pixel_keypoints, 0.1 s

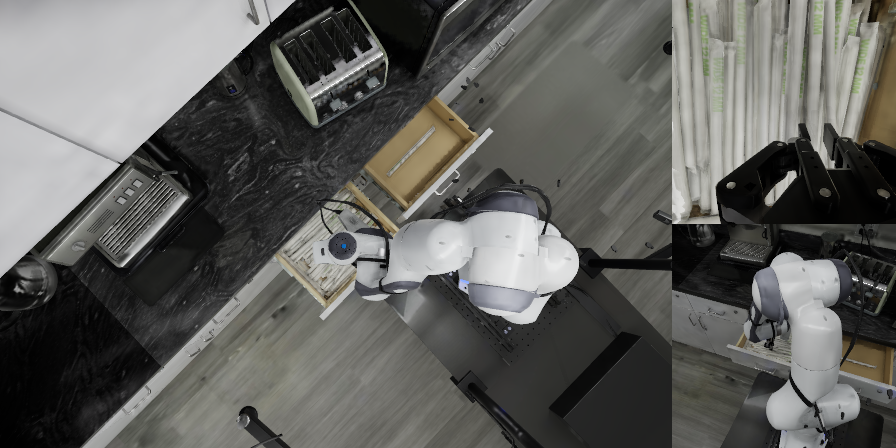R 28 97 1326, 3 13 99, 76 64 -11, 21. Camera 1239, 0 -9 -100

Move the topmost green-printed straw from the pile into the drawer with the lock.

R508541511505540509512549510
